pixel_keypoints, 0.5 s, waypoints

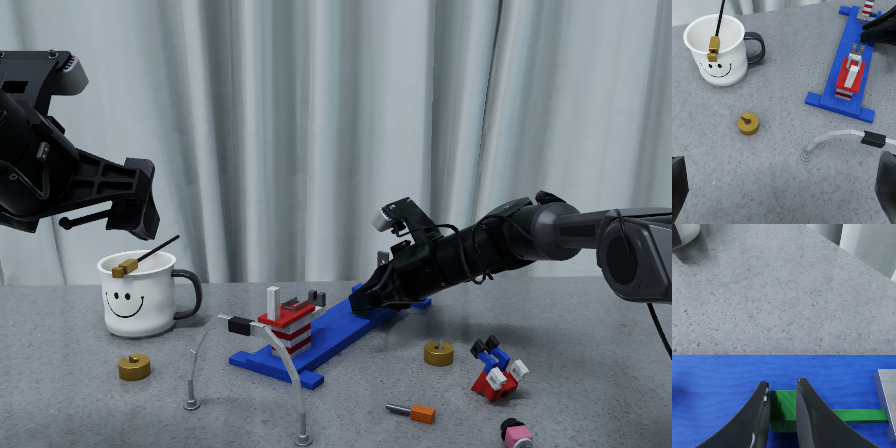R 33 92 906, -74 38 55, 52 -20 83, 13. L -202 -4 580, 17 39 91, 98 5 -20, 100. Camera 369, 0 -96 -27

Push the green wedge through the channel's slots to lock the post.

R600564490519615500527608488 L167386500325498499188487501
